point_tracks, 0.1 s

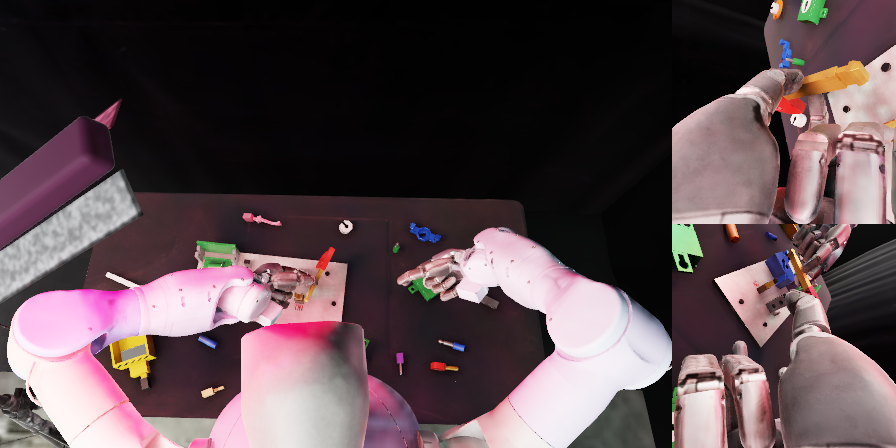R 160 135 1055, -85 51 15, -29 -20 -94, 64, tips -59 -53 201, -57 -129 203, -28 -74 101, -8 -76 93, 11 -84 84. L -50 132 1088, 93 16 33, -34 11 93, 14, tips -44 84 191, -44 107 192, -28 79 96, -7 80 91, 12 87 82. Camera 1201, 0 -41 -91
0: (454.9, 257.6, 1.036)
1: (410.0, 285.7, 1.094)
2: (404.5, 282.8, 1.015)
3: (-0.059, -0.053, 0.201)
4: (-0.057, -0.129, 0.203)
5: (-0.028, -0.074, 0.101)
6: (-0.008, -0.076, 0.093)
7: (0.011, -0.084, 0.084)
10: (263.1, 274.7, 1.049)
11: (312.0, 281.2, 1.104)
12: (316.4, 281.3, 1.072)
13: (-0.044, 0.084, 0.191)
14: (-0.044, 0.107, 0.192)
15: (-0.028, 0.079, 0.096)
16: (-0.007, 0.080, 0.091)
17: (0.012, 0.087, 0.082)

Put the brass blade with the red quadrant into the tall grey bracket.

0: (456.4, 267.8, 1.040)
1: (406.5, 288.9, 1.092)
2: (403.6, 284.2, 1.016)
3: (-0.059, -0.054, 0.201)
4: (-0.056, -0.128, 0.203)
10: (282.6, 283.7, 1.051)
11: (334.4, 290.2, 1.080)
12: (336.1, 289.6, 1.061)
13: (-0.044, 0.084, 0.192)
